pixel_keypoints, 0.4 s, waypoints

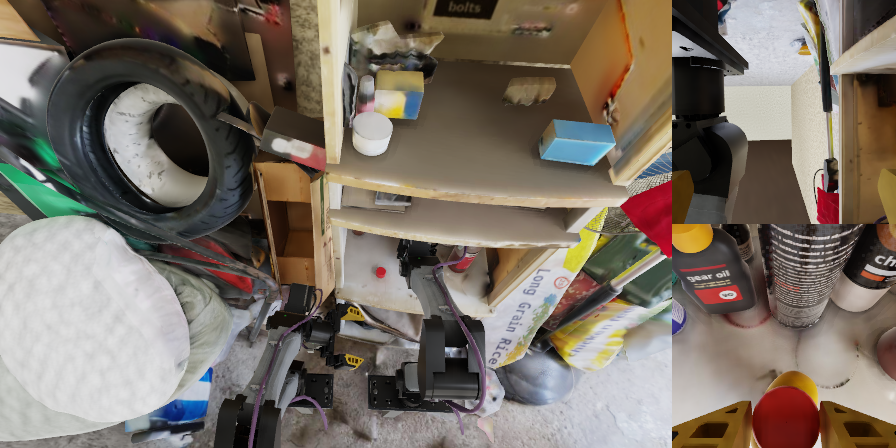R 233 68 990, 26 -13 96, 93 31 -21, 30. L 57 283 858, 92 25 29, 6 -84 53, 92. Camera 1482, -1 -54 -84

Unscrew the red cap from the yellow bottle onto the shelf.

R578566462576554465582557471 L477659500523635502522708498
